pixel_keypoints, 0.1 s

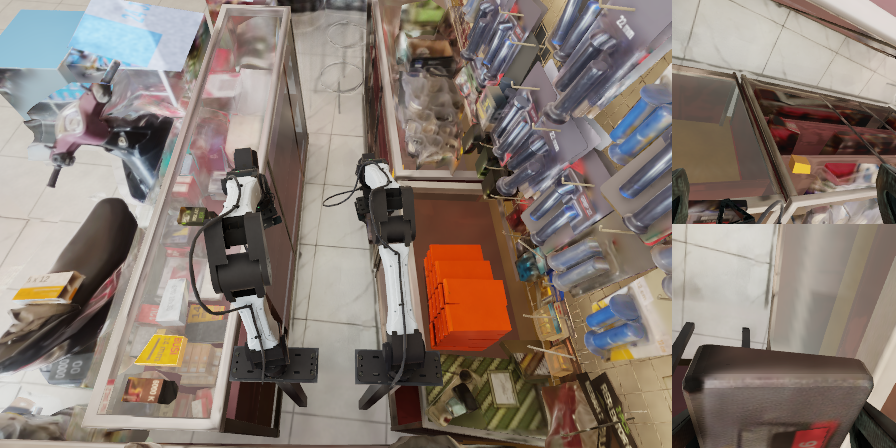R 131 -22 1227, 16 53 83, 97 -23 -3, 70. L -194 -47 1037, 6 17 98, -36 -91 18, 94. Camera 1119, 2 -51 -86

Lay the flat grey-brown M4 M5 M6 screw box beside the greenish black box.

R525453476516480487536484481 L435444514437429511450489516
